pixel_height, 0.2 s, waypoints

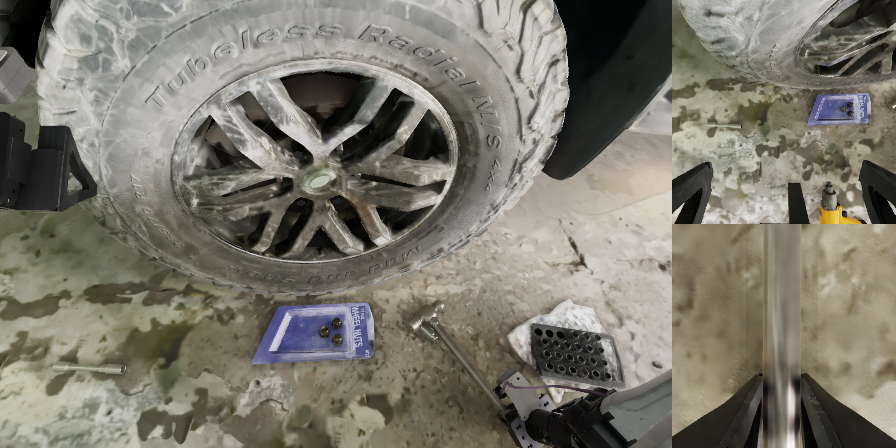R 367 846 126, -21 92 34, 86 0 52, 21. L -278 255 225, -1 88 47, 100 0 2, 90. Camera 872, 1 81 59, 100 -1 0

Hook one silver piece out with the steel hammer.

R514406050498504502539 L033188617
